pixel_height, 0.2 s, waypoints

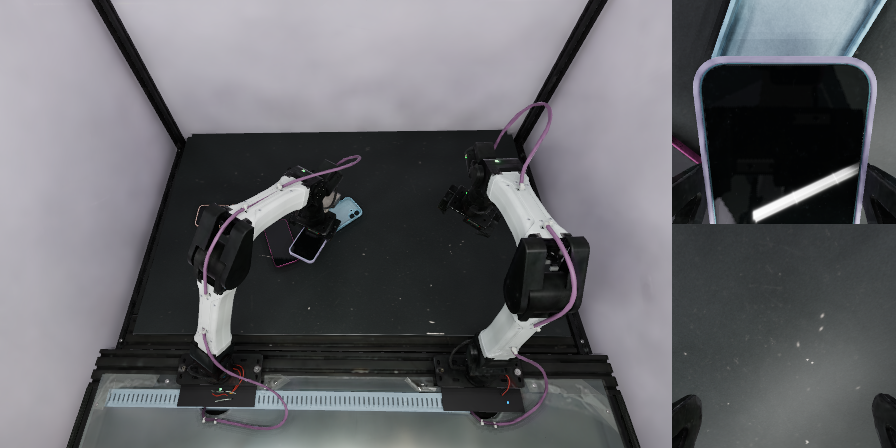R 301 815 498, 0 99 16, 81 10 -58, 93. L -80 876 509, 1 99 10, 89 4 -45, 75. Camera 940, -3 86 52, 100 3 0

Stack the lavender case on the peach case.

R462220125 L305223083505523493459
